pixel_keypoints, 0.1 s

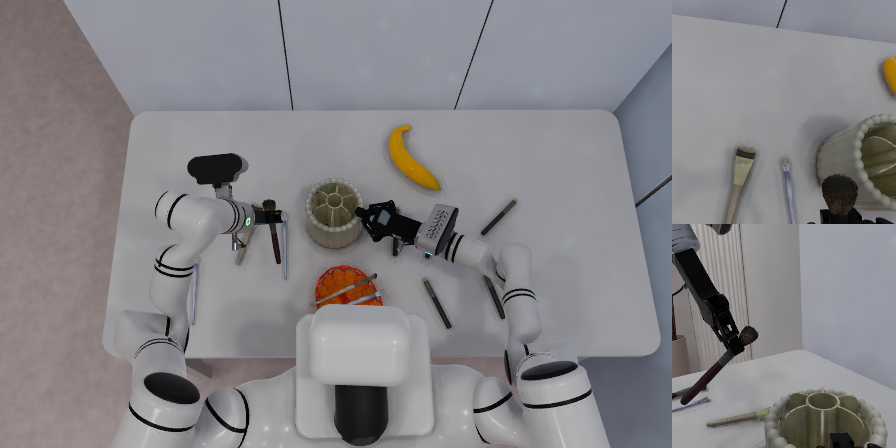R 48 -25 1229, -85 -33 40, 47 -83 31, 0. L -129 -10 1177, 27 1 96, 96 -7 -27, 14. Camera 1269, 0 -35 -94

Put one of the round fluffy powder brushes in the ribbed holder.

R575511500521489501525477501 L426471482461460479453458477
